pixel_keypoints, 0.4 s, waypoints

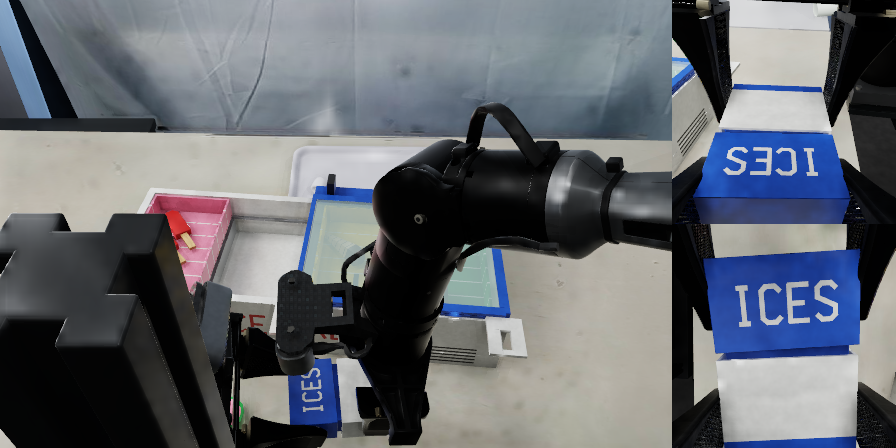R 31 144 523, -14 72 68, -7 -69 72, 63. L -25 155 528, 95 14 26, 10 68 -72, 63. Camera 592, 0 -75 -66

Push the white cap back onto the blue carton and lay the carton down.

R557611494527772526522708469 L334746499475793527471728471
